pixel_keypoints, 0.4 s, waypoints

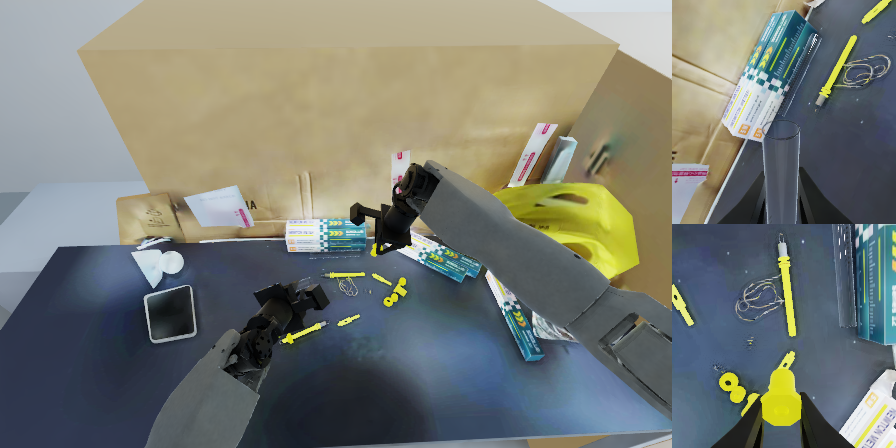R 104 55 788, -30 63 71, 5 -74 67, 21. L -85 139 724, 29 -32 90, 46 87 16, 19. Base. Camera 742, 1 -69 -72

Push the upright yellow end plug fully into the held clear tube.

R565491446533542456533532439 L438641502466600500461589504 B500500500
